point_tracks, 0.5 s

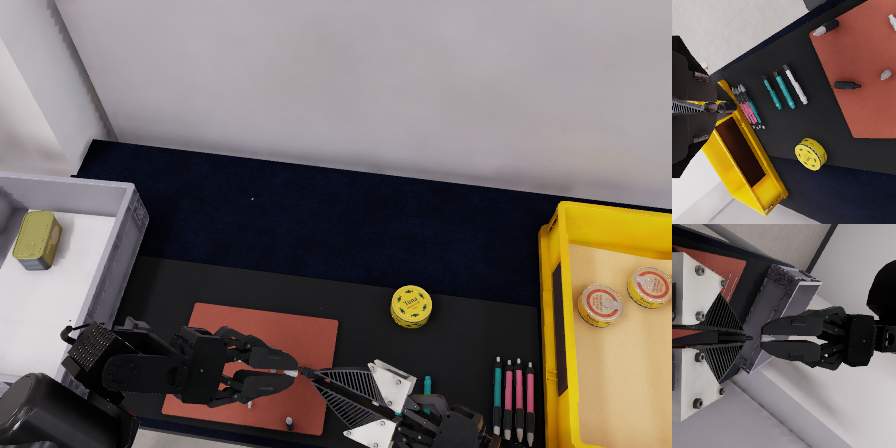R -16 214 822, -88 -33 35, 33 -94 -6, 12. L -67 198 799, 75 22 62, 24 -97 6, 9. Camera 1001, 0 -55 -83
0: (404.7, 417.6, 0.781)
1: (320.9, 390.0, 0.823)
2: (328.4, 368.6, 0.822)
10: (206.6, 365.5, 0.725)
11: (288.8, 361.4, 0.800)
12: (283.6, 382.9, 0.798)

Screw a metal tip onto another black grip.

0: (404.6, 417.7, 0.781)
1: (322.2, 386.0, 0.823)
2: (326.9, 372.6, 0.822)
10: (211.8, 365.9, 0.728)
11: (292.0, 364.9, 0.804)
12: (288.4, 379.5, 0.803)
